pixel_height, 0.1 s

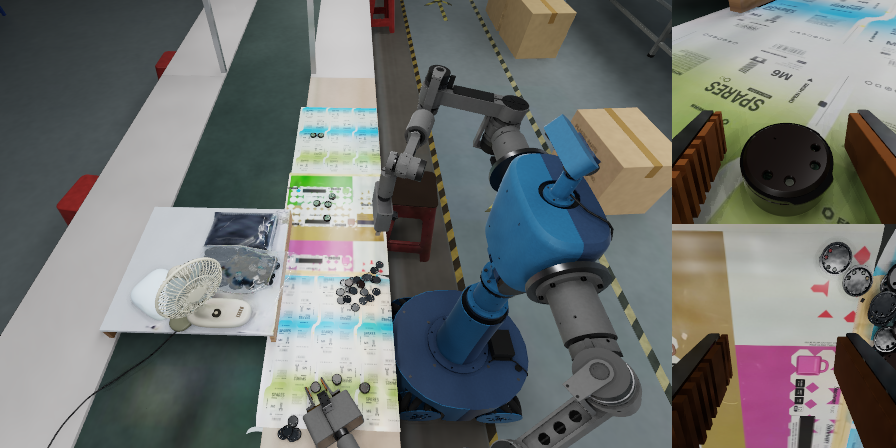R 137 967 762, -4 100 0, 0 0 -100, 36. L -61 1108 294, -47 31 82, 87 -1 50, 43. Camera 1124, 0 78 63, 100 0 0

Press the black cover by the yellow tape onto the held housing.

R378228157500500500501 L315388018500500500500
